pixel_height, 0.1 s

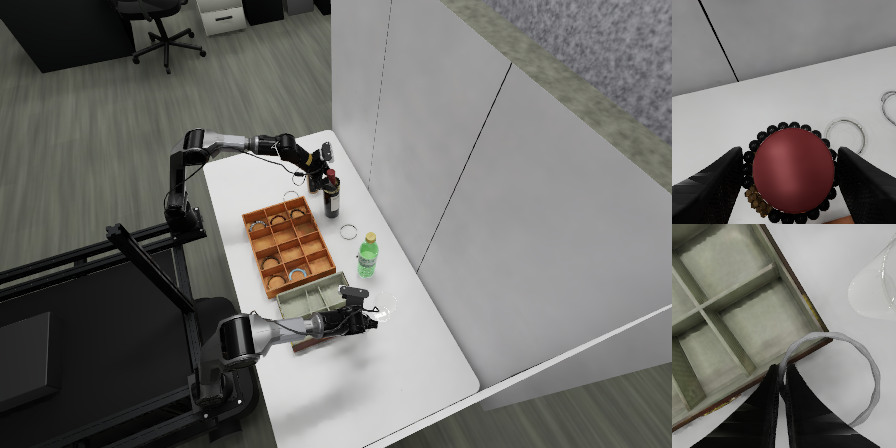R 44 1026 346, 2 94 34, 99 3 -15, 4. L -19 940 806, 59 81 7, 13 0 -99, 62. Camera 1133, 0 83 55, 100 0 0

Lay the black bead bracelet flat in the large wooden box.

R345313102500508499496 L330181192500500500494
